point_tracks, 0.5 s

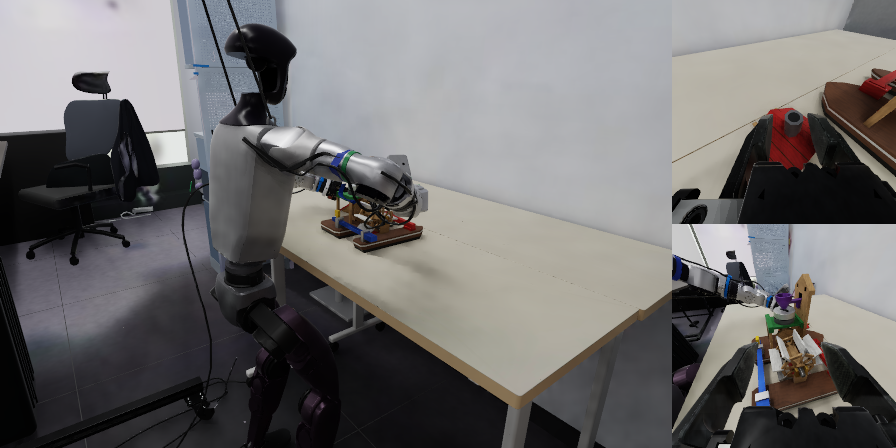R 112 -82 1049, -30 -18 94, 95 -9 29, 67. L 68 -85 1368, 94 32 11, 0 33 -94, 36. Camera 424, 0 -94 -33
0: (403.5, 196.7, 0.937)
1: (365.1, 191.9, 1.036)
2: (397.7, 189.5, 1.061)
10: (321.9, 185.0, 1.355)
11: (357.5, 199.9, 1.342)
12: (356.7, 195.1, 1.395)

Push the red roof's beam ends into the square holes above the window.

0: (403.5, 196.7, 0.937)
1: (365.0, 191.8, 1.036)
2: (398.0, 189.4, 1.062)
10: (322.6, 185.1, 1.354)
11: (358.0, 198.9, 1.353)
12: (357.7, 196.6, 1.378)
